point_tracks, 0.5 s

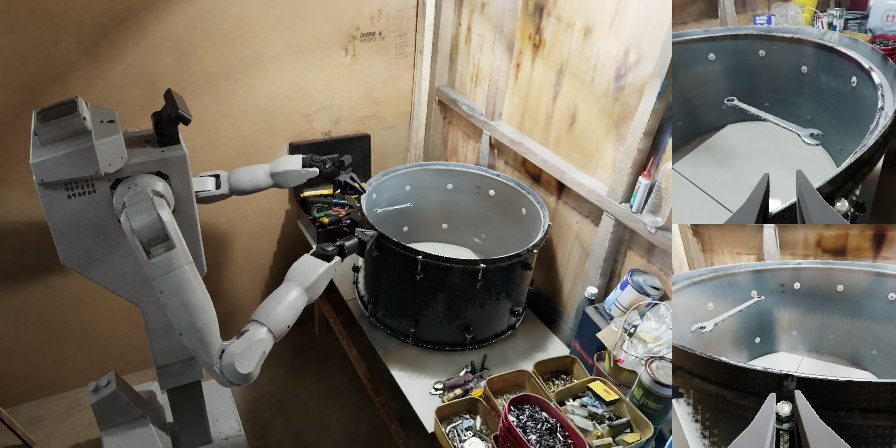R 119 33 1918, 71 -32 62, 70 40 -59, 11. L 92 -115 2093, 81 47 -36, -58 47 -67, 17. Base. Camera 1500, 0 -83 -56
0: (346.9, 247.1, 1.843)
1: (369.3, 232.4, 1.927)
2: (376.4, 236.3, 1.909)
10: (334.6, 176.6, 2.136)
11: (359.1, 193.8, 2.081)
12: (364.7, 189.3, 2.105)
base: (0.000, 0.000, 0.000)

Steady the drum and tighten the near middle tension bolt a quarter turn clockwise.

0: (336.4, 236.5, 1.891)
1: (370.8, 232.0, 1.932)
2: (372.7, 235.4, 1.916)
10: (334.6, 177.4, 2.138)
11: (359.1, 195.1, 2.084)
12: (364.5, 190.7, 2.108)
